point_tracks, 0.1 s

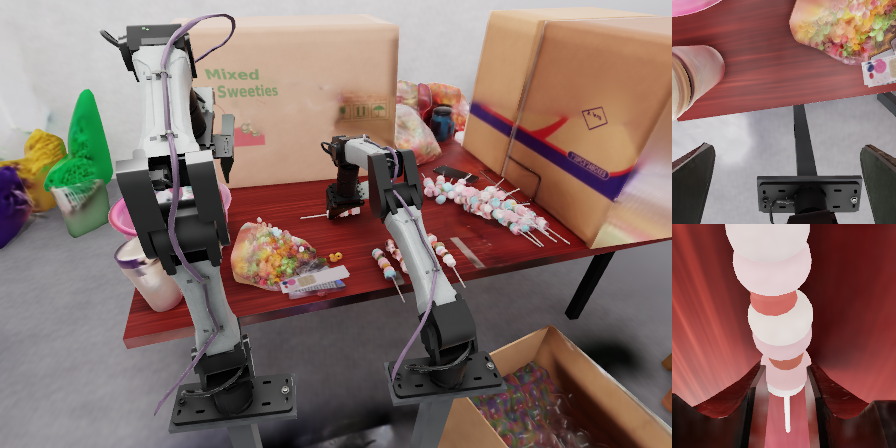R -12 -33 1125, -6 64 77, 22 76 -61, 21. L -252 -91 698, -6 46 89, 99 -5 9, 87. Camera 637, 0 -82 -58
0: (334.3, 184.6, 1.033)
1: (330.5, 208.2, 1.137)
2: (333.3, 218.3, 1.112)
10: (181.6, 132.2, 0.591)
11: (230.8, 174.4, 0.703)
12: (172.1, 176.7, 0.693)

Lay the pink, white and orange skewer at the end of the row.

0: (334.5, 178.1, 1.018)
1: (330.2, 201.8, 1.124)
2: (333.0, 211.5, 1.101)
10: (181.6, 132.2, 0.591)
11: (230.8, 174.3, 0.702)
12: (172.1, 176.7, 0.693)
